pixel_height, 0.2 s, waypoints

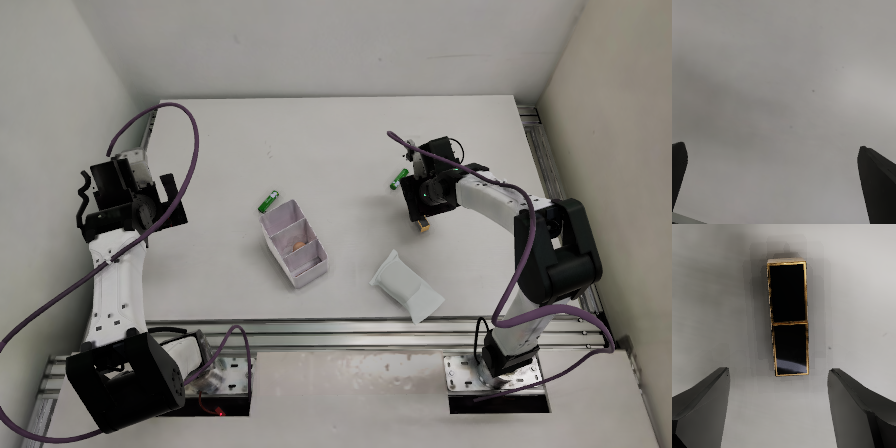R 200 870 539, -14 88 45, 95 -1 31, 54. L -387 751 451, -24 73 64, 95 3 32, 90. Camera 939, -1 86 50, 100 1 0

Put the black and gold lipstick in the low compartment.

R424212059501497502501 L155219188500500500500
